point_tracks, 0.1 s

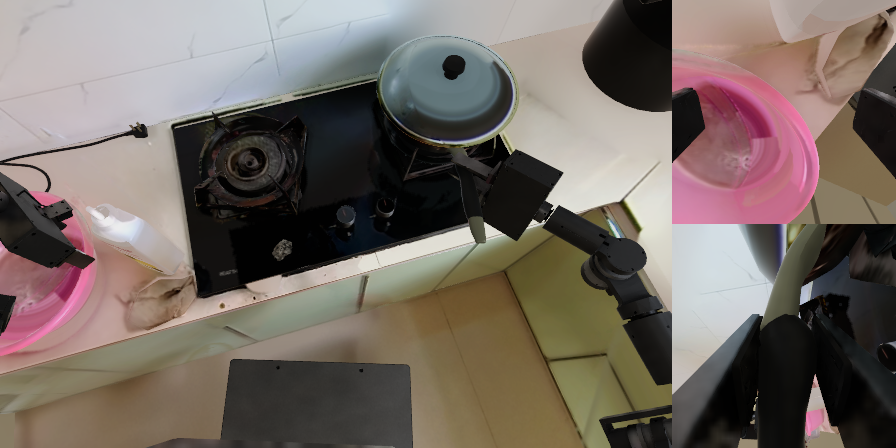R 231 -109 740, -75 -54 39, 3 56 83, 24. L -470 35 693, 3 40 92, 72 63 -29, 86. Camera 832, -2 -37 -93
0: (517.9, 198.5, 0.693)
1: (461.5, 157.8, 0.722)
2: (456.2, 173.7, 0.758)
10: (16.8, 215.6, 0.583)
11: (85.7, 263.5, 0.677)
12: (54.3, 225.0, 0.708)

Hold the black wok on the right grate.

0: (510.8, 201.0, 0.692)
1: (455.1, 162.5, 0.732)
2: (452.8, 169.7, 0.749)
10: (16.8, 215.5, 0.583)
11: (85.8, 263.5, 0.677)
12: (54.3, 224.9, 0.708)
